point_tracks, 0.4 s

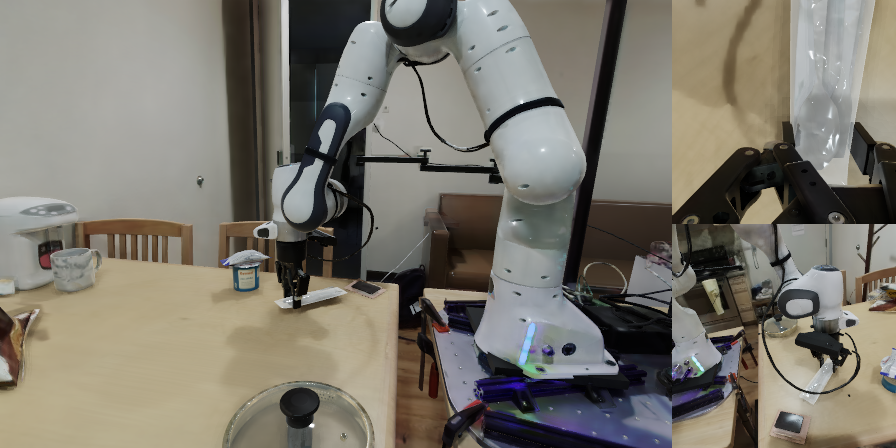R -113 197 877, -2 97 23, 57 20 -80, 45. Camera 420, 2 -97 -23
0: (291.7, 256.4, 0.849)
1: (286.5, 295.9, 0.903)
2: (298.3, 305.6, 0.852)

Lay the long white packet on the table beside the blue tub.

0: (279.9, 246.5, 0.866)
1: (277.4, 289.2, 0.900)
2: (284.3, 291.4, 0.887)
